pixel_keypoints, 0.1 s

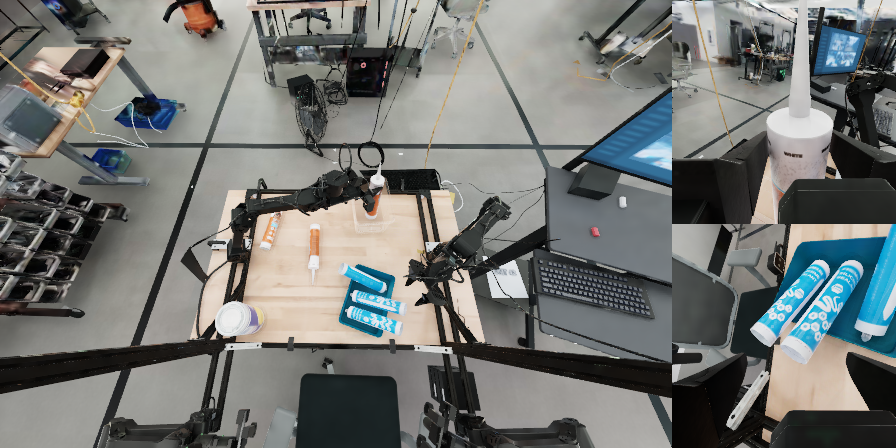R 273 249 793, -48 75 46, -11 -57 81, 79. L 142 -144 787, 90 -33 29, 43 75 -49, 48. Camera 1031, -1 -42 -91

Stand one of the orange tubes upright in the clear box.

R598571500582624494569586506 L518447530550436529546429498
